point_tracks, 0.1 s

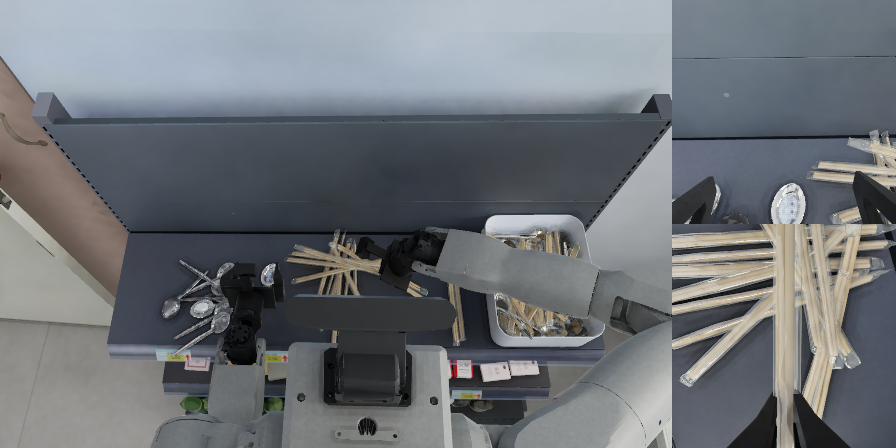R 113 118 1329, -33 32 89, 33 -84 42, 9. L -178 99 1283, 5 -69 72, 100 1 -6, 89. Camera 1330, -2 -46 -89
0: (406.8, 261.0, 1.223)
1: (382.2, 279.8, 1.323)
2: (385.9, 268.9, 1.335)
10: (248.6, 310.1, 1.197)
11: (281.1, 268.1, 1.280)
12: (233.3, 267.3, 1.287)

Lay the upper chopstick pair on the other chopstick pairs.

0: (406.3, 261.2, 1.223)
1: (382.4, 278.9, 1.325)
2: (384.9, 271.4, 1.334)
